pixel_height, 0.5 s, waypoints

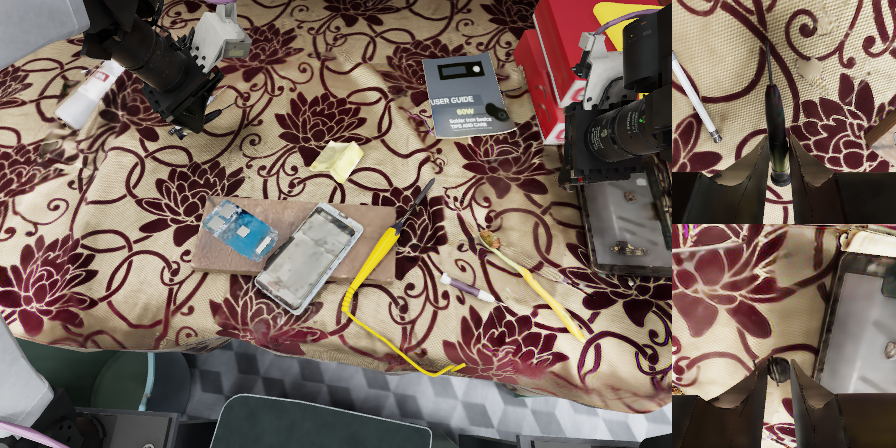R 318 492 304, 3 89 45, 100 -5 2, 17. L -227 478 404, 31 93 22, 54 2 -84, 14. Camera 558, -3 90 43, 100 3 0

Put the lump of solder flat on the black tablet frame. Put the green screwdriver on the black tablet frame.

R652187085508511491483 L213127075497458500486
